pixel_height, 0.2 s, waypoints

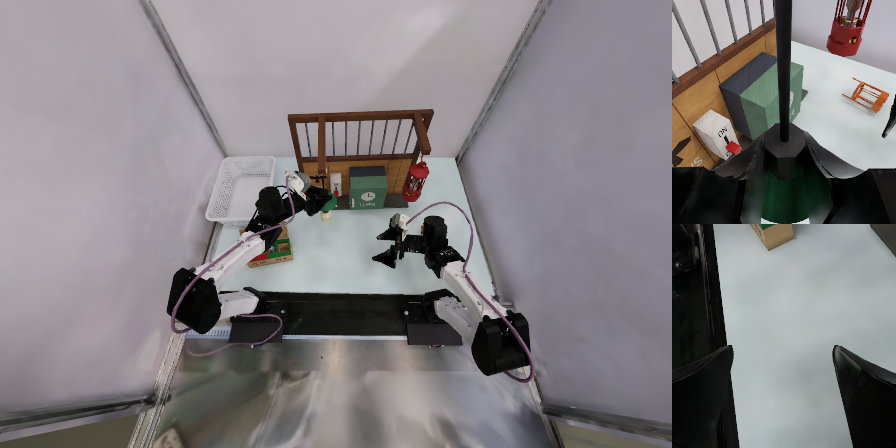R 126 791 368, -95 23 23, 27 14 95, 84. L -48 661 500, 83 -1 56, 56 0 -83, 28. Camera 961, -2 86 50, 100 2 0

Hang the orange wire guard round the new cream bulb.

R395256154468518480501 L326194299500500500472
